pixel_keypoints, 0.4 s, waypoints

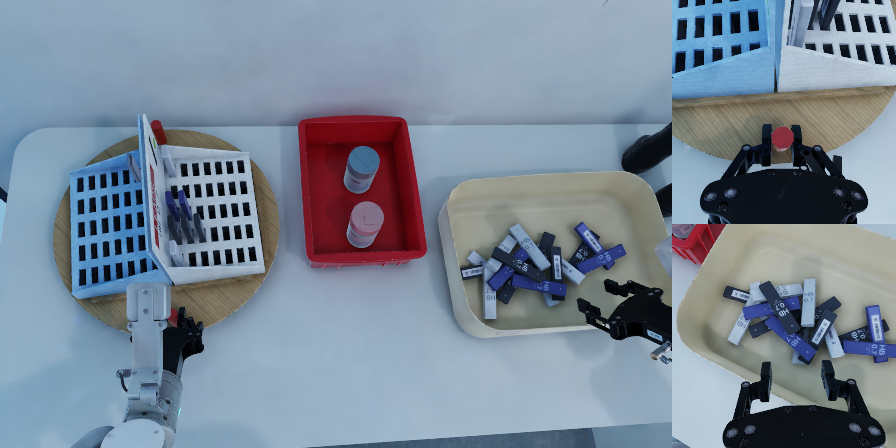R 369 103 782, -42 -24 88, 84 -47 27, 46. L -226 130 782, -12 -45 88, 99 -4 11, 17. Camera 868, 10 -35 -93

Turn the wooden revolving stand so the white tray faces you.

R846664500748628501780594499 L267729491306640492282638494
